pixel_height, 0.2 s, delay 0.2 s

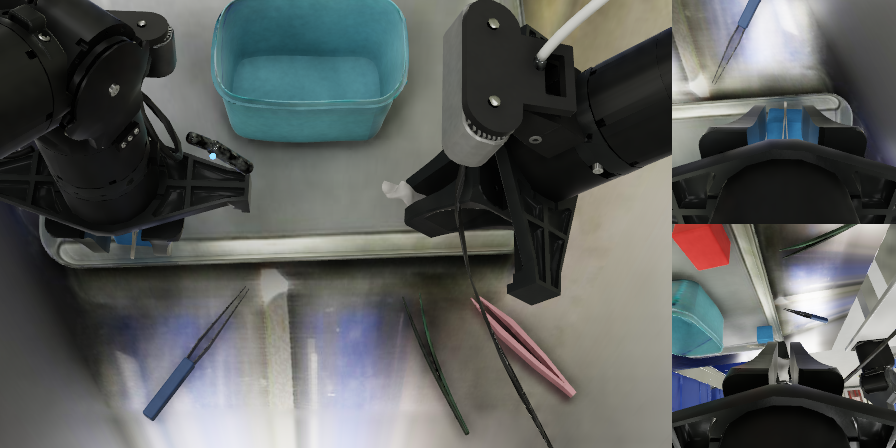R 72 571 260, -65 76 -3, -6 -9 -99, 11. L -118 653 273, 0 100 1, -100 0 3, 31. Camera 713, 2 92 39, 100 -3 0

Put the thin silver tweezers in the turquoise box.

R434201142500500500493 L135175071509500499501
